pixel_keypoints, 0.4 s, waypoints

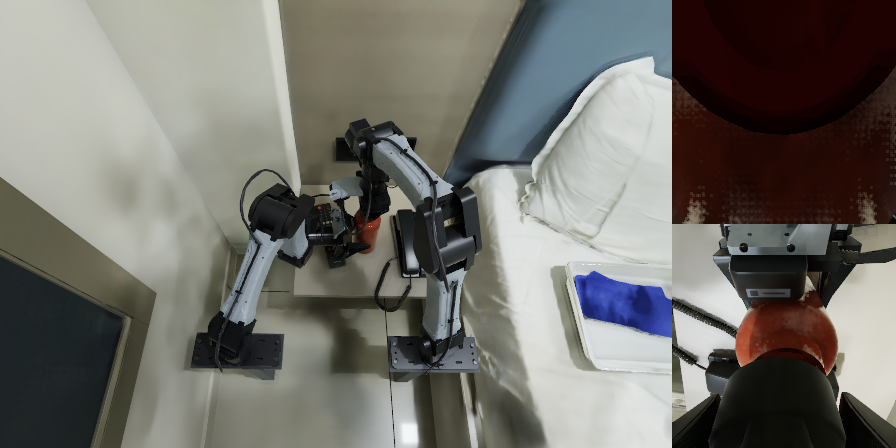R 86 -43 928, 1 51 86, -12 -86 51, 59. L 81 31 1065, 98 -2 20, 12 86 -49, 73. Camera 1012, 1 -47 -88

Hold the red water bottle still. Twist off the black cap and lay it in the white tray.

R537426495534479508532460485 L486516500528526510525503491
